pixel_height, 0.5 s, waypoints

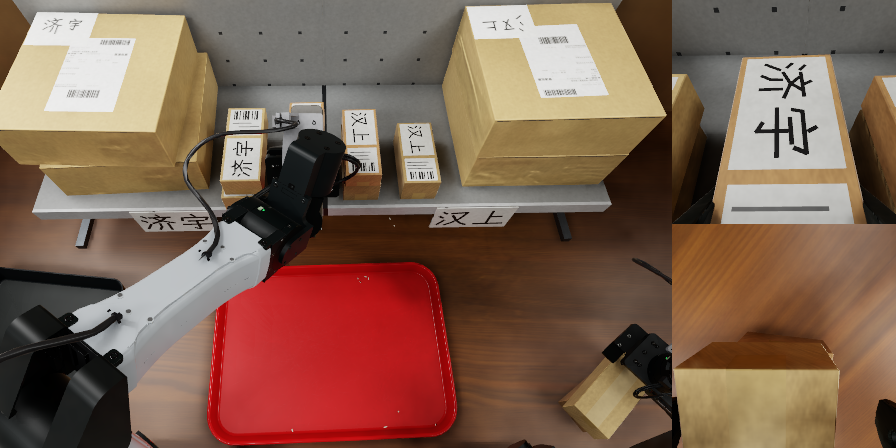R 488 716 100, 15 98 13, 64 0 -77, 92. L -42 551 413, -1 46 89, 100 -1 2, 56. Camera 784, 1 89 46, 100 -1 0

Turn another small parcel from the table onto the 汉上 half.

R624379055498500504461 L300175251497500503518
